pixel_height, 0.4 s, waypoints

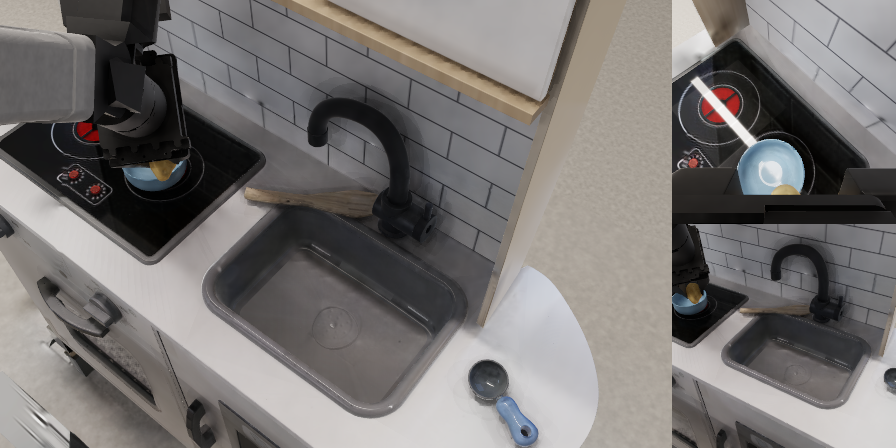R -184 559 508, -6 78 63, 99 -4 14, 23. Camera 677, 0 80 60, 100 0 0

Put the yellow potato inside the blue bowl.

R153156092505512506477
